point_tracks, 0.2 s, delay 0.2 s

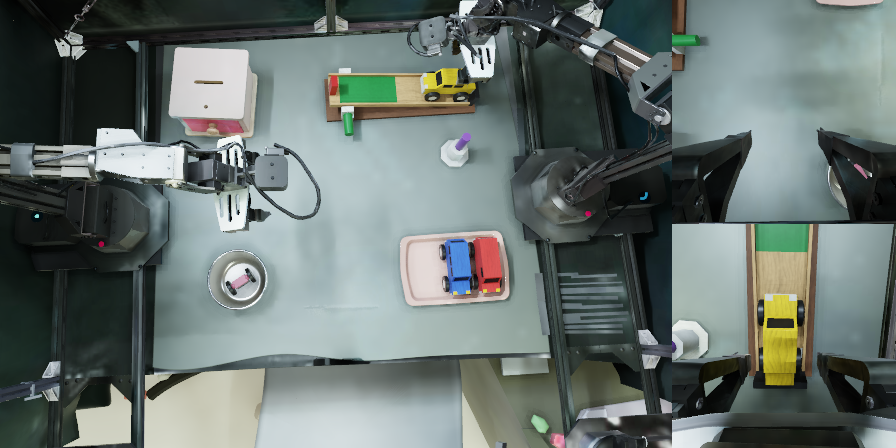R 248 -318 983, -14 17 98, -8 -98 16, 58. L -128 -51 860, 42 14 90, 6 98 -18, 58. Camera 1029, 0 -18 -98
0: (484.0, 34.0, 0.866)
1: (460.6, 84.9, 0.977)
2: (456.0, 49.1, 0.990)
10: (220.5, 180.7, 0.752)
11: (264.5, 216.7, 0.853)
12: (262.9, 174.1, 0.867)

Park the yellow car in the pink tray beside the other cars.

0: (484.2, 36.5, 0.871)
1: (461.6, 87.8, 0.981)
2: (456.9, 52.3, 0.995)
10: (220.6, 180.6, 0.752)
11: (264.5, 217.1, 0.853)
12: (262.9, 173.7, 0.867)
